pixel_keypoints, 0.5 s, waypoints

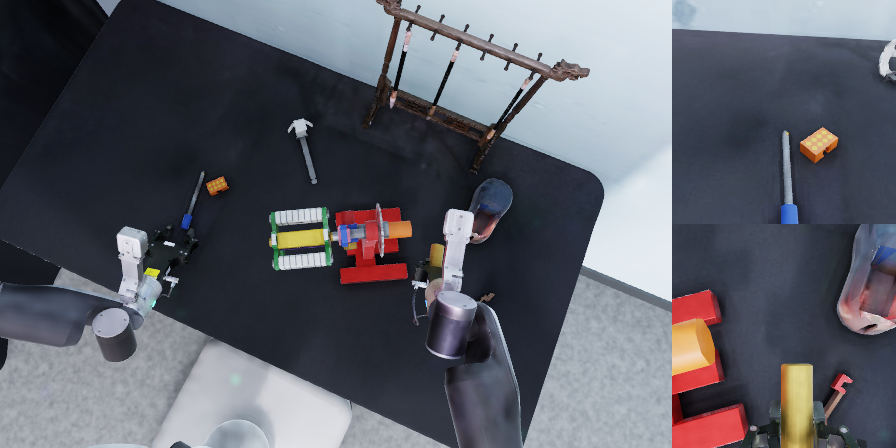R 193 82 969, 11 -26 96, 98 18 -6, 24. L -325 21 1030, 21 -68 71, 97 23 -7, 37. Camera 1029, 0 -24 -97

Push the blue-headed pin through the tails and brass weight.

R604598500593562499604564501 L322567509362508508334498508
